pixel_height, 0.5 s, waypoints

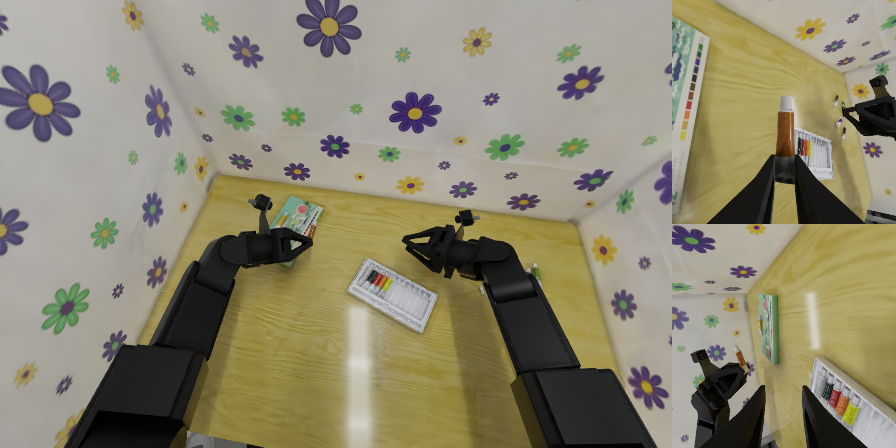R 162 570 292, -77 46 45, 41 89 -20, 28. L -62 574 296, 80 48 37, 59 -76 -29, 14. Base. Camera 678, 0 86 51, 100 -1 0

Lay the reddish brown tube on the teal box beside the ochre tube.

R457250091471531458501 L293227101514504560486 B500500500
